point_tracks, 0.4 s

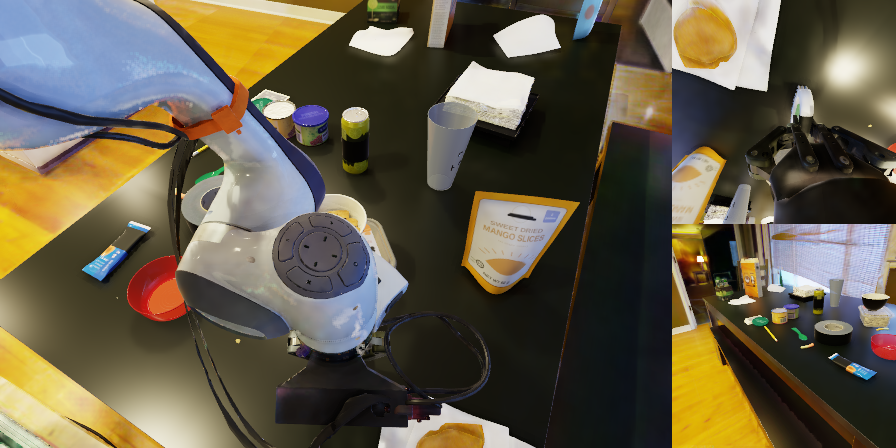R 8 194 587, 6 51 86, -100 1 6, 21. Camera 613, -5 -67 -74
0: (337.4, 334.5, 0.483)
1: (355.6, 356.6, 0.586)
2: (327.9, 356.4, 0.588)

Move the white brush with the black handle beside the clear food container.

0: (329.2, 314.6, 0.453)
1: (342.1, 342.1, 0.555)
2: (327.7, 342.0, 0.557)
